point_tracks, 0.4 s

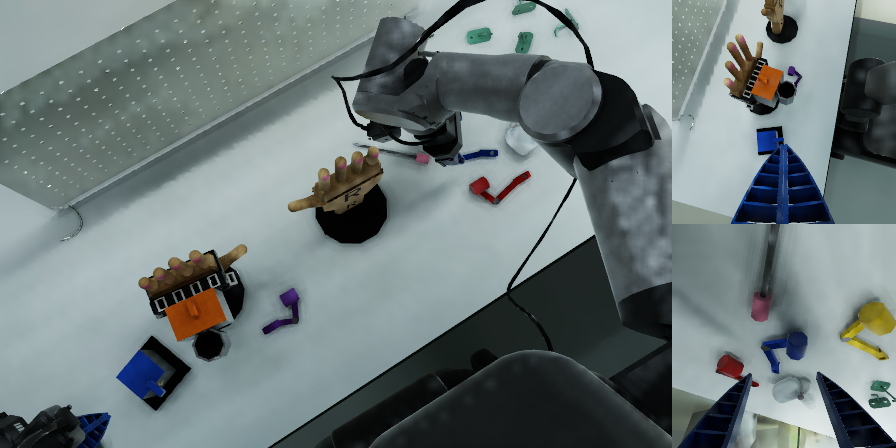R 204 -142 1046, 45 16 88, -3 -98 20, 65. L -263 221 704, 39 -24 89, 73 67 -14, 0. Camera 1055, 0 -20 -98
0: (437.8, 114.3, 0.941)
1: (462.8, 162.3, 1.037)
2: (459.1, 112.4, 1.054)
10: (4.3, 491.8, 0.598)
11: (103.6, 431.3, 0.703)
12: (91.3, 418.3, 0.706)

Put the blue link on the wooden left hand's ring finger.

0: (437.8, 117.3, 0.950)
1: (462.8, 164.7, 1.046)
2: (459.1, 114.9, 1.063)
10: (4.2, 492.1, 0.598)
11: (103.4, 431.3, 0.703)
12: (91.1, 418.3, 0.706)
